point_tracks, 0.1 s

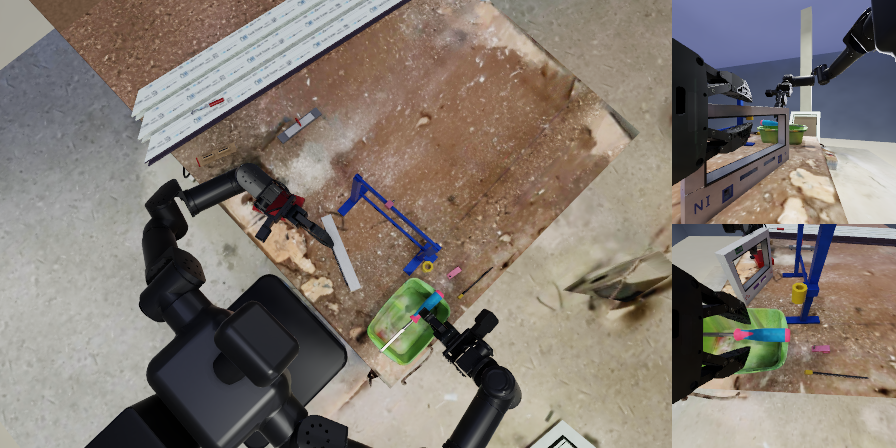R 275 283 1350, -29 -24 93, 62 69 37, 46. L -10 63 1346, 79 60 -10, -2 18 98, 42. Camera 1492, 0 -18 -98
0: (446.5, 335.0, 1.239)
1: (420.1, 309.8, 1.338)
2: (431.6, 322.9, 1.362)
10: (301.8, 221.1, 1.358)
11: (332.5, 246.1, 1.377)
12: (332.8, 243.3, 1.316)

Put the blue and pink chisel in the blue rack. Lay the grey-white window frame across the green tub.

0: (441.9, 331.3, 1.259)
1: (416.1, 307.1, 1.358)
2: (427.2, 319.7, 1.382)
10: (306.9, 225.3, 1.355)
11: (337.6, 250.4, 1.371)
12: (337.9, 247.9, 1.312)
